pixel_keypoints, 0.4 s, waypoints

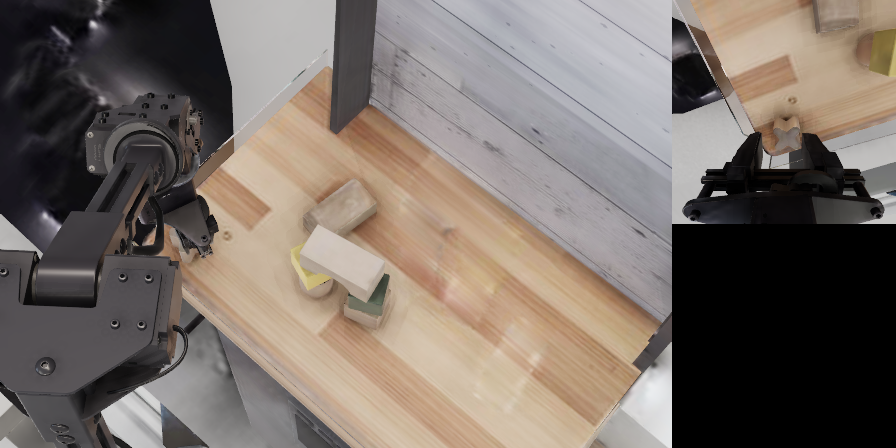R -120 -5 907, 1 39 92, 46 82 -35, 37. Camera 877, 0 -40 -92

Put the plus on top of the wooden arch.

R339420535343476530375557531
